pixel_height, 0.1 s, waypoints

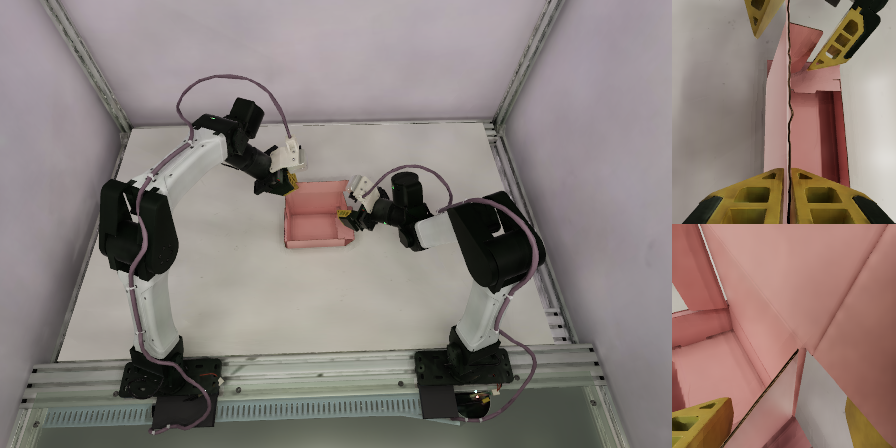R 32 800 563, -78 37 50, 46 -20 87, 56. L -92 732 557, 65 76 3, 5 0 -100, 1. Camera 900, 1 85 53, 100 -1 0

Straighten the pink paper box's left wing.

R353202090497500499501 L293187168500500500499
